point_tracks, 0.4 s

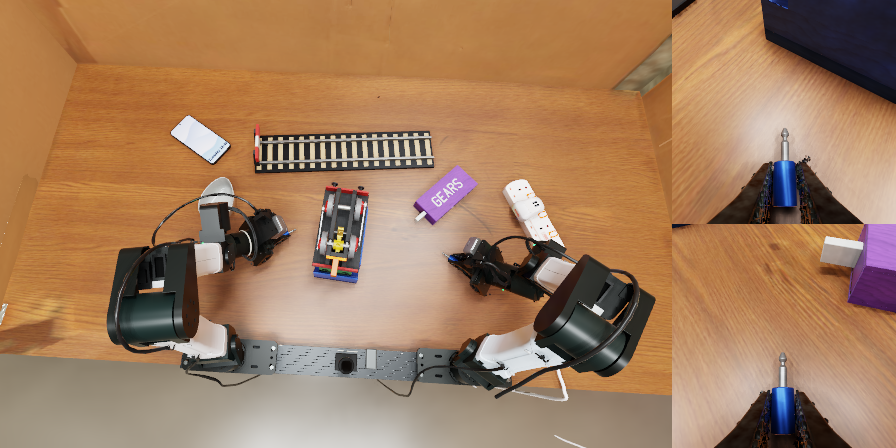R 287 86 904, -68 -23 70, 54 -80 26, 11. L -130 26 922, 70 -17 69, 46 85 -26, 12. Camera 901, 1 -31 -95
0: (505.7, 276.7, 0.820)
1: (453.1, 265.5, 0.900)
2: (459.0, 254.8, 0.908)
10: (239.6, 244.5, 0.839)
11: (285.5, 240.0, 0.918)
12: (280.0, 229.0, 0.926)

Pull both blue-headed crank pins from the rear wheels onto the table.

0: (505.2, 277.1, 0.821)
1: (453.6, 264.3, 0.903)
2: (457.5, 257.4, 0.908)
10: (239.8, 245.1, 0.838)
11: (284.9, 238.6, 0.918)
12: (281.4, 231.6, 0.923)
